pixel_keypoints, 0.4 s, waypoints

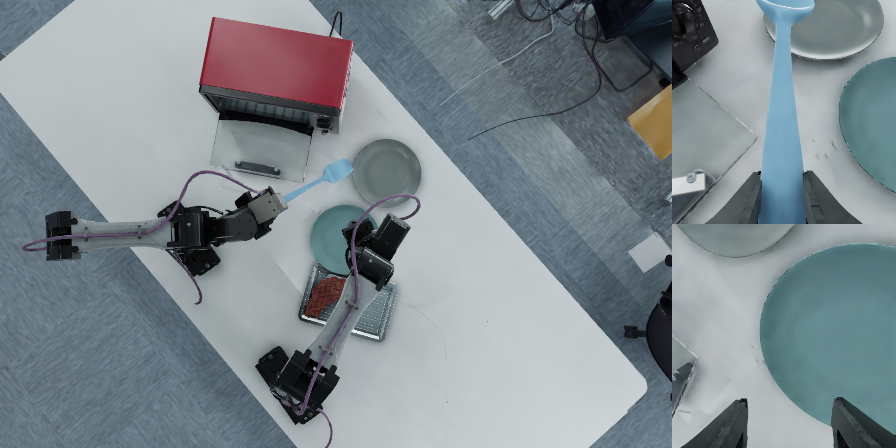R 48 18 1222, -19 -34 92, 36 85 38, 37. L -133 -50 1208, 68 -38 63, 49 87 -1, 16. Camera 1358, 0 -7 -100

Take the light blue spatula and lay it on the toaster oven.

R584558580567492536569509550 L383388424435385422432372423
